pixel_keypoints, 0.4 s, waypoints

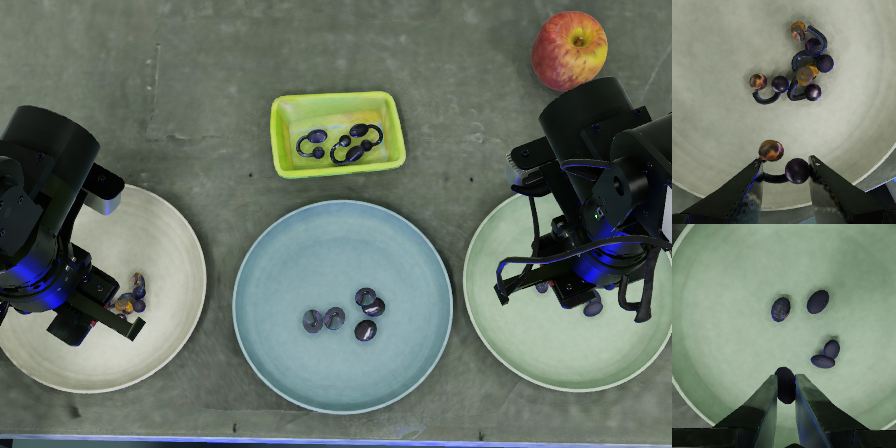R 203 49 819, 0 35 94, 92 -36 14, 8. L -224 71 806, -1 35 94, 86 48 -17, 22. Camera 866, 1 -34 -94

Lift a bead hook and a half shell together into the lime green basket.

R774514499726592499747580498 L211541506268625506233594505
